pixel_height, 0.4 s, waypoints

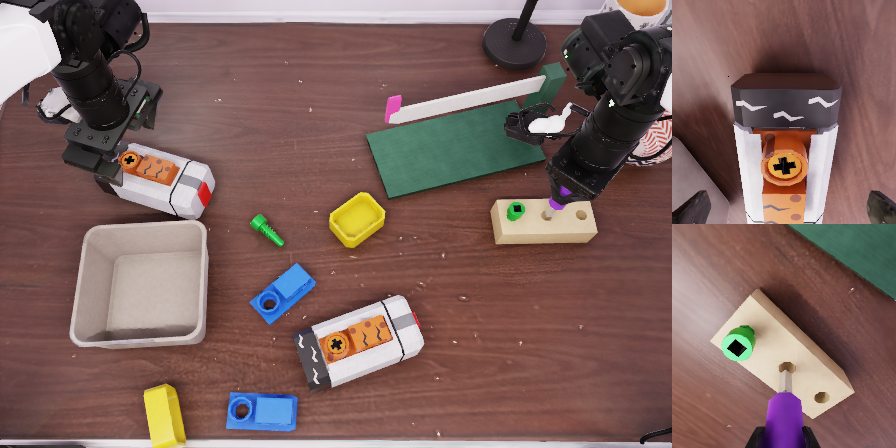R 303 611 338, 0 100 -3, 68 2 73, 21. L -282 626 408, -1 100 0, 31 0 95, 93. Camera 723, 0 90 43, 100 0 0

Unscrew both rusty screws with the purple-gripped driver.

R572181130505500501479 L131151097500500500501
